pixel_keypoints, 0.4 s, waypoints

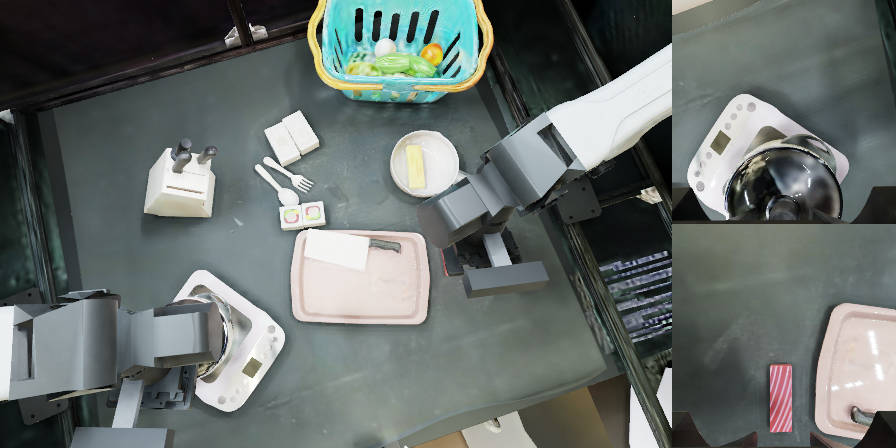R 186 17 669, 3 54 84, -99 12 -4, 46. L -210 156 586, -1 48 88, -100 -2 0, 46. Camera 723, 0 -22 -97

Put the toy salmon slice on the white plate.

R632466548634527540598534541 L287631408313672429359673420
